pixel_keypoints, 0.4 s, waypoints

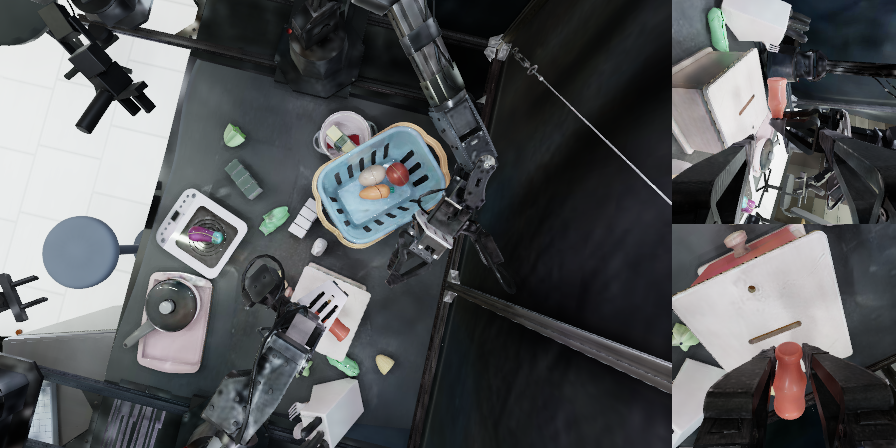R -32 162 581, 10 4 99, 70 -71 -4, 18. L 96 83 526, -49 82 30, -18 24 -95, 49. Camera 758, 0 -4 -100

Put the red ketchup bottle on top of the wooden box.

R464648563472629550479618552 L602488493560591487559564498
